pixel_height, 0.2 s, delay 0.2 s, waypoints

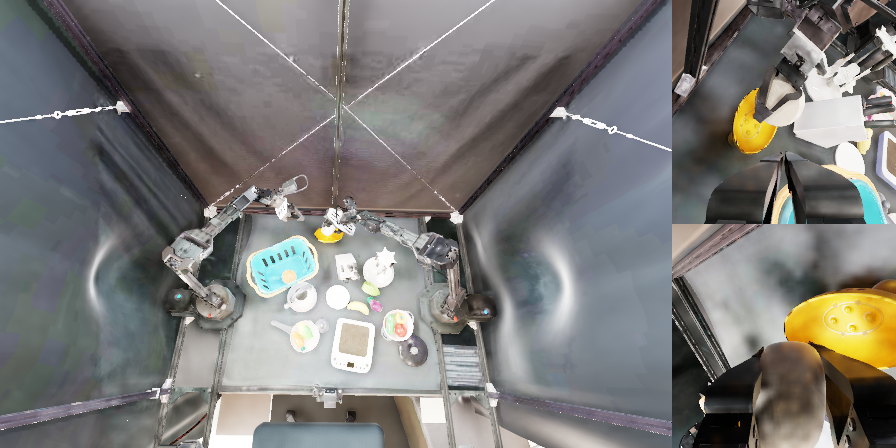R -12 1142 522, -62 77 14, 71 63 -30, 24. L -108 1039 518, 79 60 -13, 25 -50 -83, 0. Camera 1243, 3 90 43, 100 -3 0

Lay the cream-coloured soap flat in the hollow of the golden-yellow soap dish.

R326229089500499500476 L301217215502501498500
